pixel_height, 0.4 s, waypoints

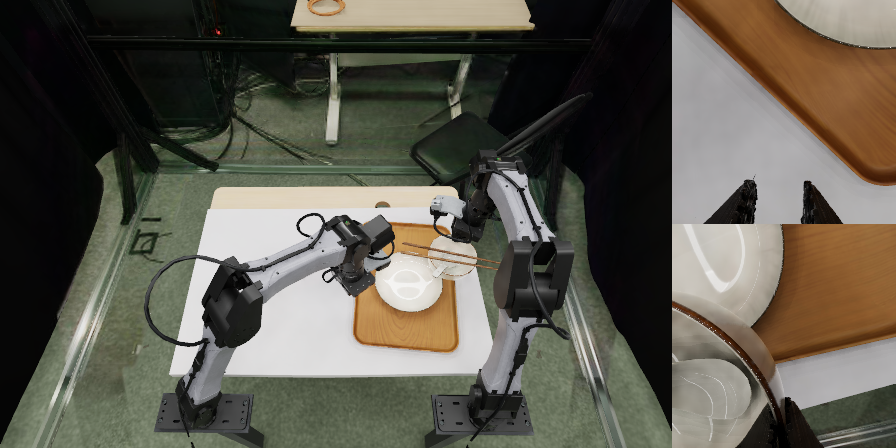R 282 836 522, -18 98 -2, 38 9 92, 5. L 17 875 412, 3 100 6, 59 3 -81, 24. Camera 979, -2 83 56, 100 3 0

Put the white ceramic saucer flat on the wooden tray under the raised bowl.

R431250114495537501495 L344281111481459491499
